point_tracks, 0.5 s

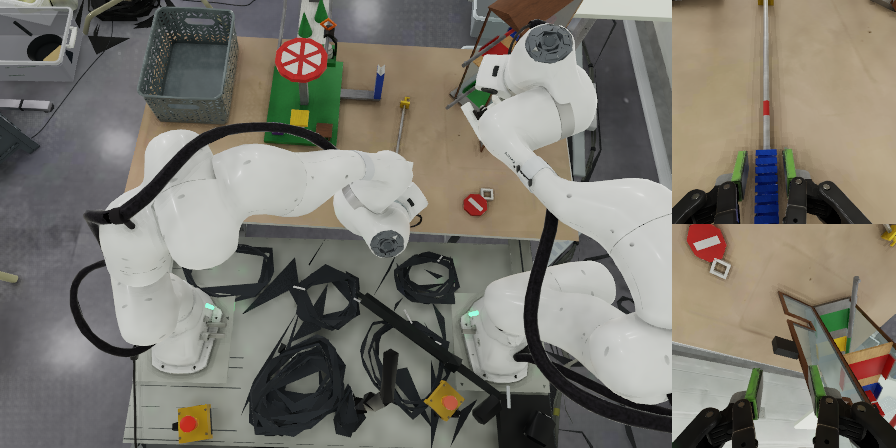R 381 -249 1081, 16 8 98, -50 -85 15, 41. L 146 -104 1288, 13 -43 90, 98 18 -6, 33. Camera 1178, 1 -37 -93
0: (519.0, 92.7, 0.963)
1: (515.3, 122.9, 1.076)
2: (500.2, 100.5, 1.086)
10: (390.1, 202.3, 1.181)
11: (401.1, 186.5, 1.287)
12: (381.5, 183.1, 1.290)

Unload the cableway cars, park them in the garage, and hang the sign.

0: (513.0, 82.7, 0.952)
1: (505.7, 119.2, 1.064)
2: (502.7, 93.0, 1.073)
10: (387.1, 216.0, 1.204)
11: (400.4, 187.1, 1.288)
12: (381.8, 183.9, 1.291)
